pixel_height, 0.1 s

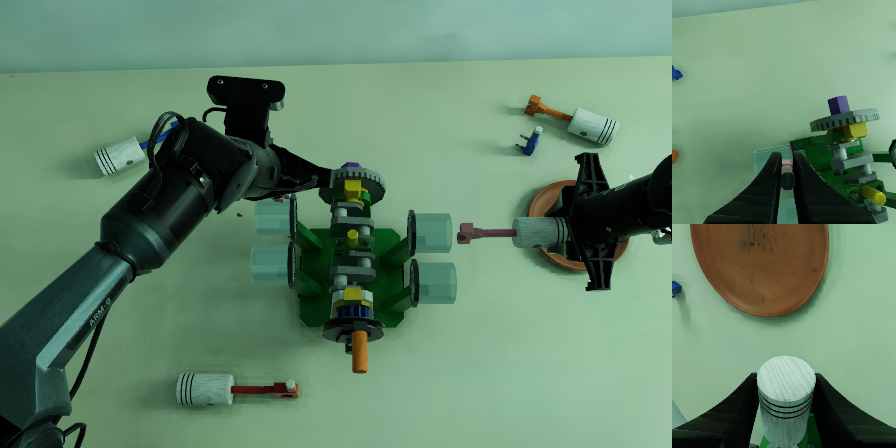R 279 734 347, -26 93 25, 0 26 -97, 40. L -81 635 381, 14 86 48, 98 -6 -18, 10. Camera 855, -1 90 44, 100 1 0

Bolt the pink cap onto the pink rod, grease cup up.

R559232121500500500460 L296181224498490501490
